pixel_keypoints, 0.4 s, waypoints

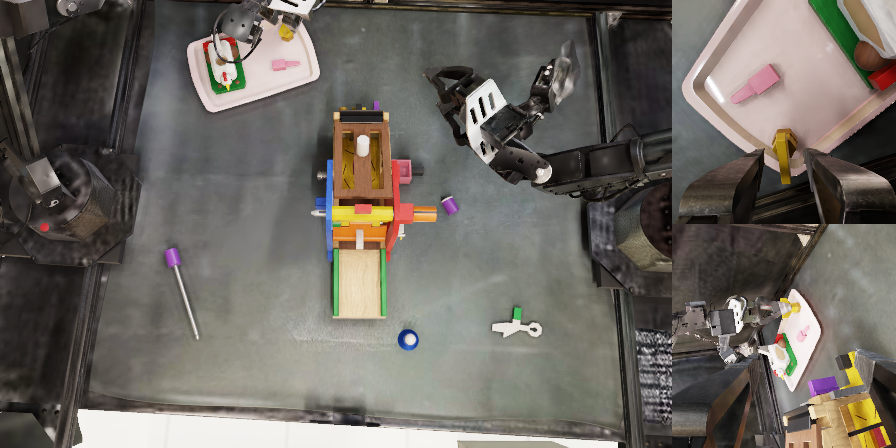R 151 -197 772, -48 -64 60, 38 46 80, 62. L -91 -356 942, 5 21 98, -89 -44 15, 33. Camera 863, 0 -25 -97

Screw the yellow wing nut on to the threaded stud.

R656365500596269498609327502 L438141501444200498454206503
